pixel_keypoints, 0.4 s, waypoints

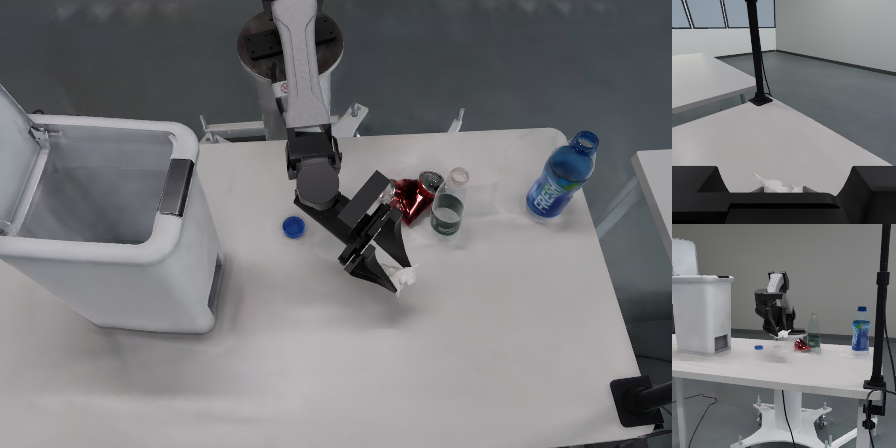R 96 81 822, 78 62 -7, -60 71 -38, 40. Camera 870, 1 -47 -88

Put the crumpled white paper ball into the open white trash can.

R492406333563495300530529307
